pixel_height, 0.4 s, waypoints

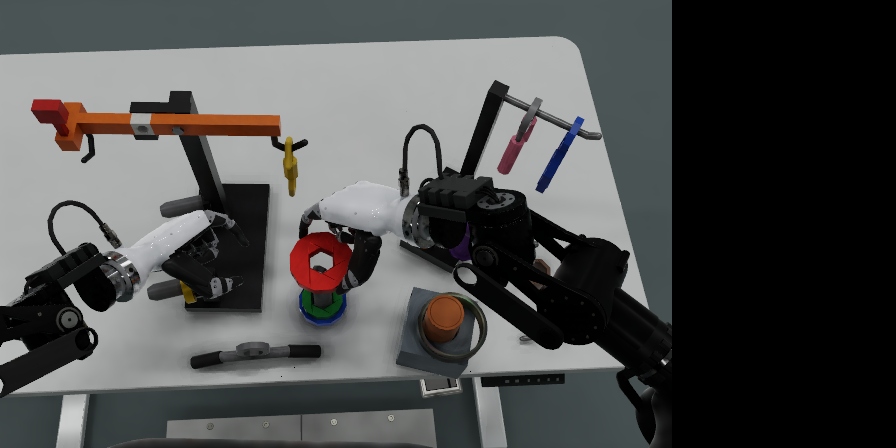R -15 729 300, -66 60 -44, -55 1 84, 77, tips -69 98 190, -71 191 201, -73 119 151, -92 124 140, -112 128 130. L -123 752 311, 91 41 -9, 4 11 99, 47, tips 49 107 185, 51 188 195, 53 127 144, 74 131 135, 95 135 126. Camera 894, 0 90 44, 100 0 0

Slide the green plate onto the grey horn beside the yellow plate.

R361267183501500501454i500500500 L276273120512521513529t500495500i499507499r500500500
